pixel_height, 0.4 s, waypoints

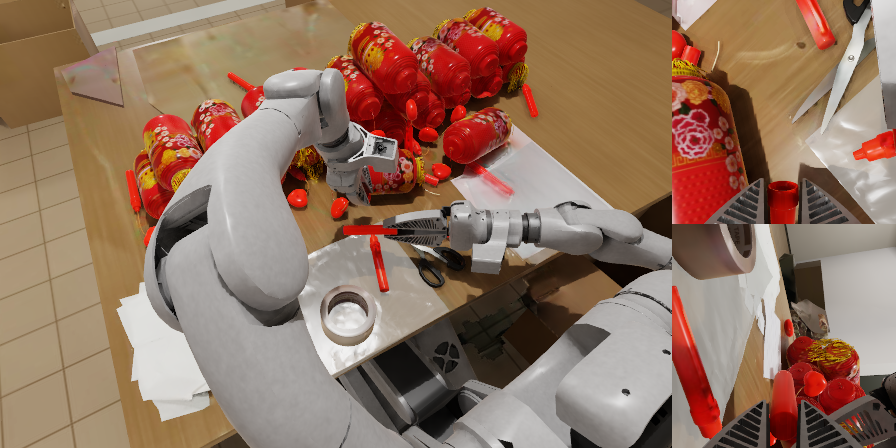R 108 660 464, -97 18 13, -16 -98 14, 20. L 62 665 553, 28 93 23, -20 29 -94, 23. Camera 749, 0 81 58, 100 0 0

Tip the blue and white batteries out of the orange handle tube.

R380229086500498501480 L366196084500500500477
